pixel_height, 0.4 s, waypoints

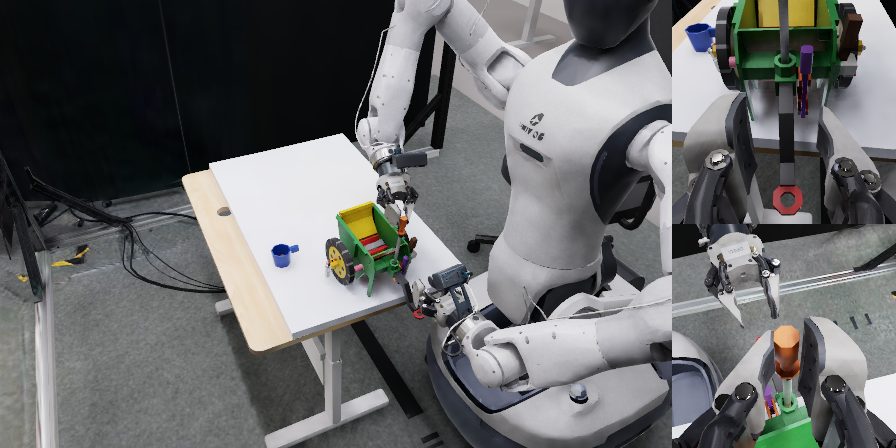R 146 722 900, 16 37 -92, -98 -4 -18, 14. L 192 836 822, -50 2 86, 86 0 50, 38. Camera 971, 0 63 78, 100 0 0

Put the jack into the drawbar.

R402225237500500500486 L423284135500500500499
